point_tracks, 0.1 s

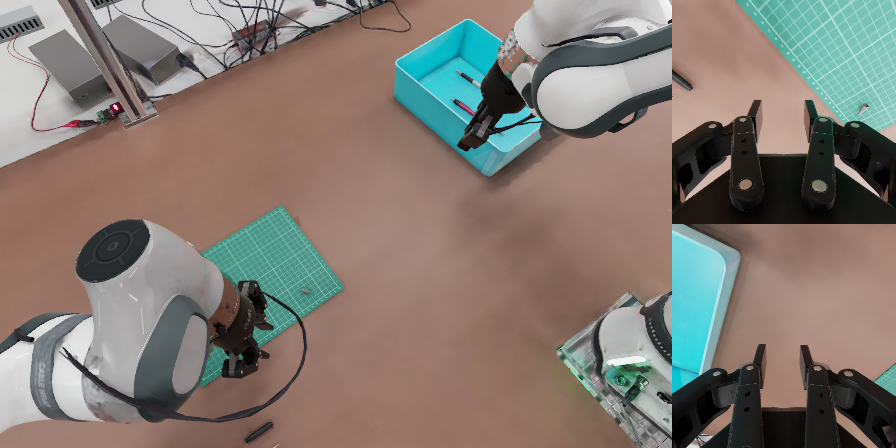R 231 -153 752, -17 37 91, -45 79 -41, 32. L -113 183 679, 24 46 86, 6 -89 46, 39. Camera 764, 0 -47 -88
0: (504.4, 92.0, 0.643)
1: (472.8, 126.2, 0.763)
2: (463.0, 147.5, 0.742)
10: (229.4, 320.1, 0.576)
11: (266.7, 321.7, 0.692)
12: (261.4, 359.7, 0.665)

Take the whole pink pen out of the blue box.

0: (516.9, 71.8, 0.651)
1: (485.0, 109.8, 0.771)
2: (474.1, 129.6, 0.749)
10: (239.0, 305.4, 0.586)
11: (273.5, 312.3, 0.701)
12: (265.3, 349.0, 0.673)
